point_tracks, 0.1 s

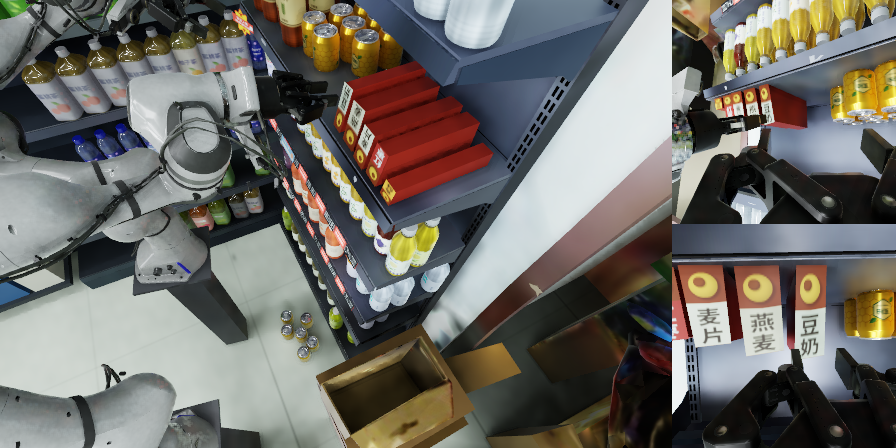R -19 -256 687, 84 -23 48, -47 -76 45, 40. L -245 -412 716, 84 43 35, 20 -83 53, 88. Camera 545, 0 -53 -85
0: (269.5, 97.8, 0.629)
1: (333.6, 103.5, 0.674)
2: (319.8, 85.4, 0.701)
10: (157.2, -15.4, 0.674)
11: (226.1, 10.2, 0.744)
12: (205.9, 37.7, 0.687)

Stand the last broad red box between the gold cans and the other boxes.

0: (259.4, 103.8, 0.624)
1: (324.8, 111.1, 0.668)
2: (312.0, 93.0, 0.696)
10: (157.0, -15.4, 0.674)
11: (226.0, 10.2, 0.744)
12: (205.8, 37.7, 0.687)
